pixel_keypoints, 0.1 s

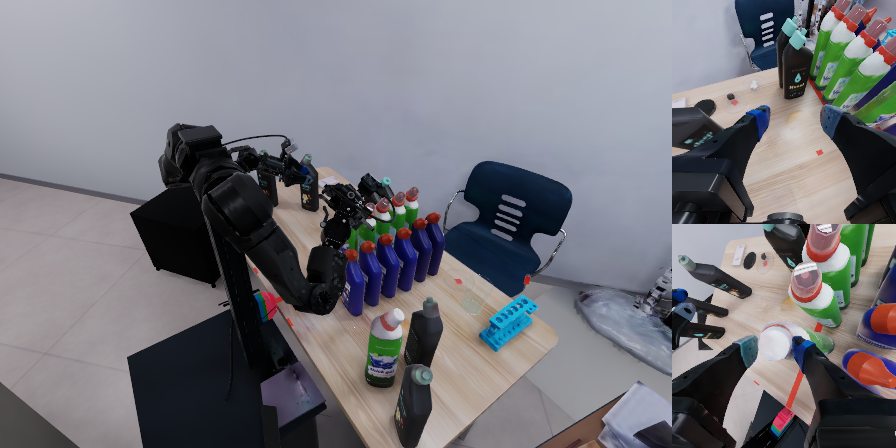R 39 -36 908, 7 7 100, 73 68 -10, 33. L -87 -154 1064, 89 22 41, 21 58 -78, 51. Camera 784, 0 -80 -60

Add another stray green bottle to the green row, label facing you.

R514474518513478514518485517 L438413500475438496472421503
